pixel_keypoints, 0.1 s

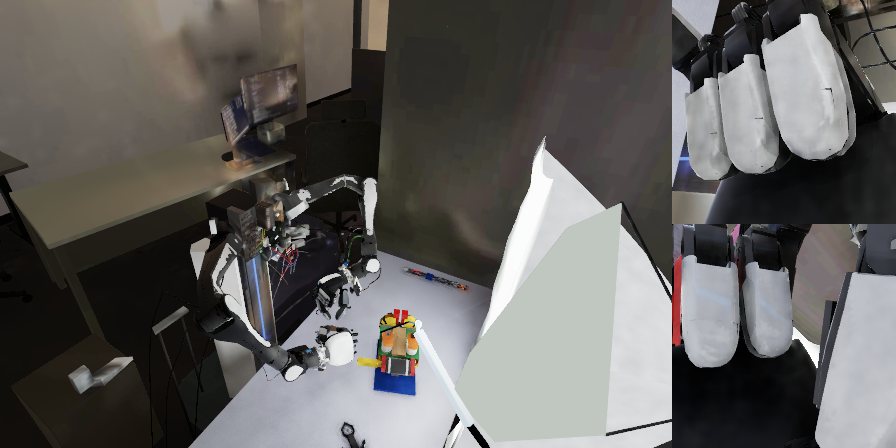R -9 345 1294, -3 -58 81, -99 -11 -11, 13, tips 33 94 73, 35 54 77, 22 77 10, 38 76 -3, 52 74 -17. L -10 322 1341, -4 100 -7, -97 -6 -24, 15, tips 33 -89 72, 34 -48 74, 21 -71 12, 35 -70 -1, 51 -70 -13. Camera 1092, 0 -85 -53

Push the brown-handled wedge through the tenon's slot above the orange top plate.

R498702500500656499494655501m500500500r500500500 L499583503491636502503636504t500500500i500500500r500500500
